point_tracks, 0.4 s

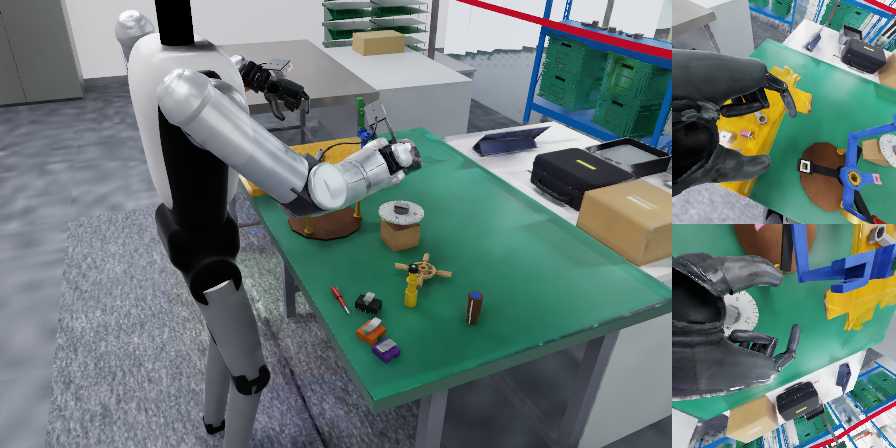R 130 -178 1409, -35 22 91, 86 -31 41, 55, tips 82 124 75, 41 144 147, 26 99 68, 2 107 71, -20 113 68. L -119 -326 1575, 30 93 -20, -95 28 -14, 61, tips 59 -114 105, 4 -148 153, -8 -97 68, -29 -99 69, -49 -97 67. Camera 768, 0 -86 -51
0: (407.8, 138.9, 1.299)
1: (374.2, 159.5, 1.393)
2: (397.7, 152.2, 1.424)
3: (0.082, 0.124, 0.075)
4: (0.041, 0.144, 0.147)
5: (0.026, 0.099, 0.068)
6: (0.002, 0.107, 0.071)
7: (-0.020, 0.113, 0.068)
10: (283.4, 76.0, 1.600)
11: (281.8, 115.6, 1.570)
12: (308.5, 108.6, 1.581)
13: (0.059, -0.114, 0.105)
14: (0.004, -0.148, 0.153)
15: (-0.008, -0.097, 0.068)
16: (-0.029, -0.099, 0.069)
17: (-0.049, -0.097, 0.067)

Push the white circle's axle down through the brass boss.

0: (405.8, 137.3, 1.295)
1: (377.0, 169.2, 1.382)
2: (398.2, 155.5, 1.419)
3: (0.081, 0.125, 0.075)
4: (0.041, 0.143, 0.147)
10: (283.5, 76.0, 1.600)
11: (281.2, 115.8, 1.569)
12: (309.2, 108.4, 1.581)
14: (0.004, -0.147, 0.153)
